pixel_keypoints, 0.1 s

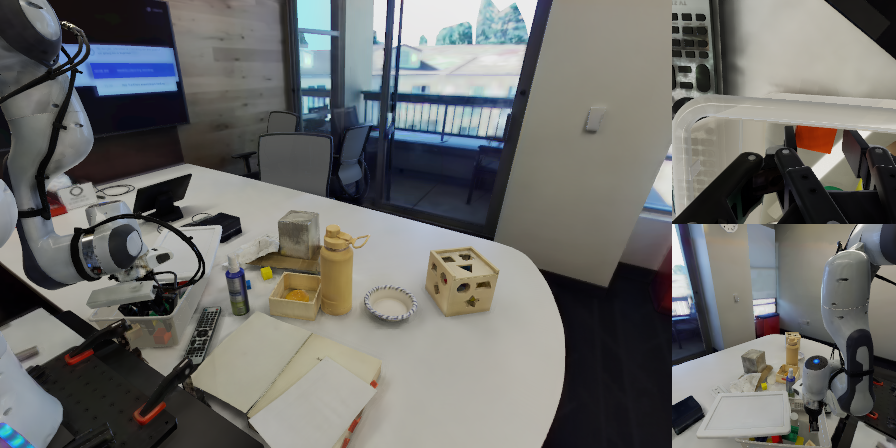R -453 269 838, 14 91 39, -99 17 -3, 40. Camera 643, -1 -90 -44

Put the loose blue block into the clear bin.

R305592486333648487313654487
